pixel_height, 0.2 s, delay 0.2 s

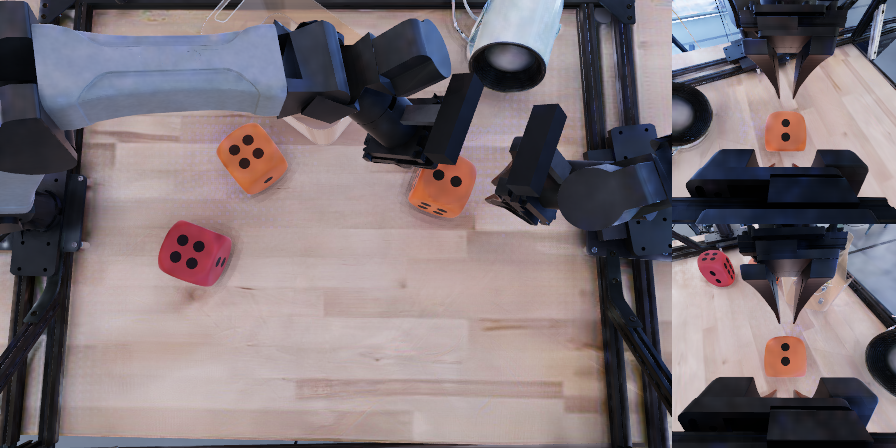R 219 592 118, -63 74 24, 37 1 93, 24. L 95 592 170, 63 74 -24, -36 0 -93, 25. Camera 695, -1 99 12, 100 1 0

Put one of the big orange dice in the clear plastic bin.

R486198061500500500501 L402165059500499502499
